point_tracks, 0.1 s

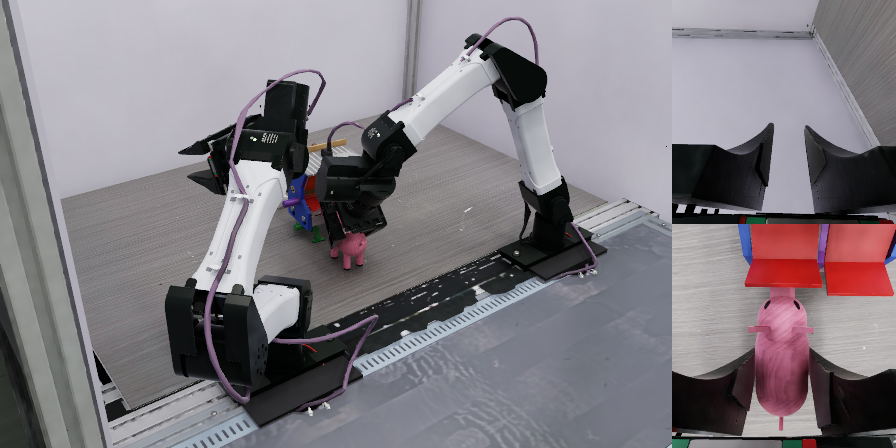R 16 26 1335, -36 33 87, 86 -23 45, 52. L -214 -93 1055, -68 -12 72, 26 88 39, 35. Camera 745, 0 -86 -50
0: (370.3, 216.1, 1.231)
1: (328.2, 242.3, 1.319)
2: (360.7, 233.2, 1.351)
10: (239.8, 166.4, 0.968)
11: (199.1, 178.3, 1.066)
12: (186.7, 144.7, 1.044)

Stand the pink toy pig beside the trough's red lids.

0: (367.5, 216.2, 1.238)
1: (334.6, 238.9, 1.336)
2: (348.4, 235.0, 1.350)
10: (239.8, 166.4, 0.968)
11: (199.1, 178.5, 1.066)
12: (186.7, 144.5, 1.044)
